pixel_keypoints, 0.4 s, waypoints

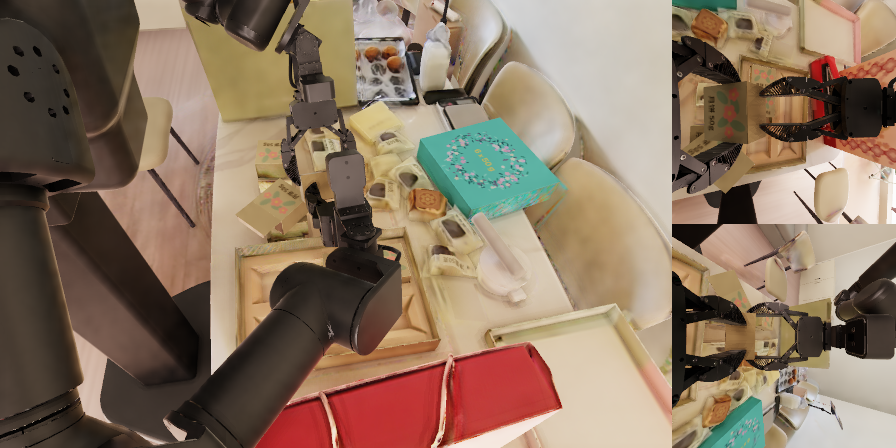R -13 -65 756, -20 -46 87, 97 -18 12, 41. L -26 -85 805, 12 91 40, -97 18 -13, 86. Camera 838, 0 -60 -80

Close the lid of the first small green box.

R519516424481471434523460437 L478345496461445497511431500
